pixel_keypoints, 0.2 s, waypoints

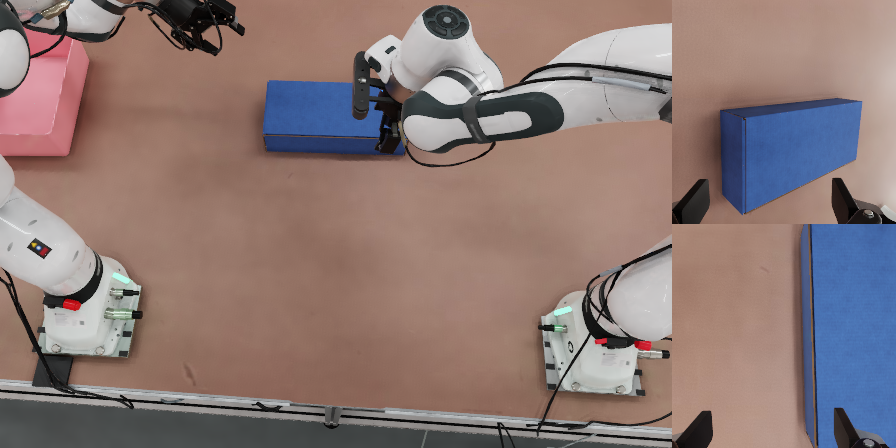R 89 -195 1137, -22 29 93, 2 -95 30, 89. L -229 -392 1196, 66 35 67, 75 -28 -60, 88. Camera 1166, 2 -39 -92

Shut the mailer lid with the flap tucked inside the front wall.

done
